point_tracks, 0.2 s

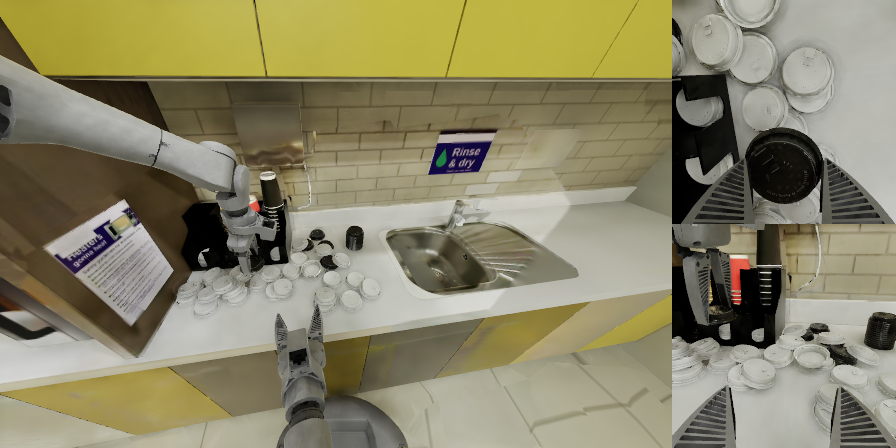R -108 259 557, -23 -28 93, 97 -15 20, 100. L -296 133 678, -15 71 69, 2 70 -71, 71. Base. Camera 648, 0 -81 -58
0: (301.4, 351.1, 0.445)
1: (277.2, 319.1, 0.545)
2: (319.2, 309.2, 0.569)
10: (245.5, 239.5, 0.595)
11: (247.4, 273.4, 0.645)
12: (255.0, 251.5, 0.710)
base: (0.000, 0.000, 0.000)

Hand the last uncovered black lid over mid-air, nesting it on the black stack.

0: (300.8, 351.4, 0.444)
1: (276.4, 319.3, 0.544)
2: (318.9, 309.2, 0.568)
10: (231.5, 233.7, 0.608)
11: (234.8, 266.5, 0.661)
12: (242.8, 246.4, 0.722)
